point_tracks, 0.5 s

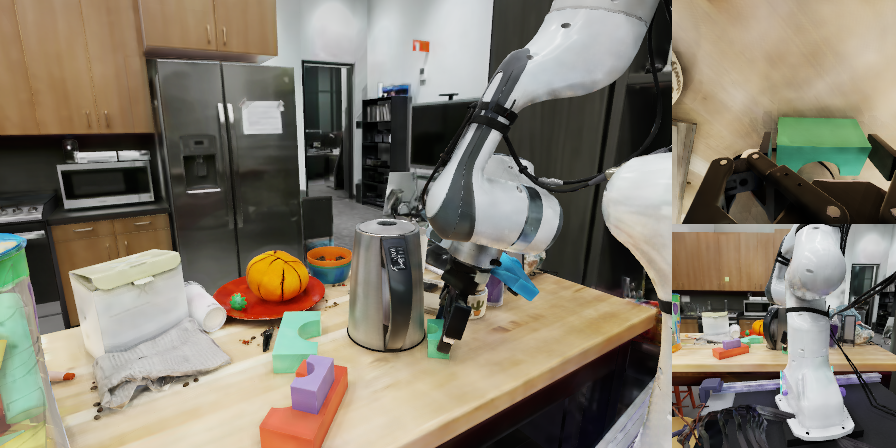R 192 211 715, -23 93 29, -19 25 -95, 88. Camera 408, -2 -97 -26
0: (462.0, 281.1, 0.680)
1: (438.9, 324.2, 0.766)
2: (442.5, 355.5, 0.664)

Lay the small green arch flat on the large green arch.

0: (462.0, 282.0, 0.680)
1: (438.8, 332.0, 0.739)
2: (440.2, 346.3, 0.693)
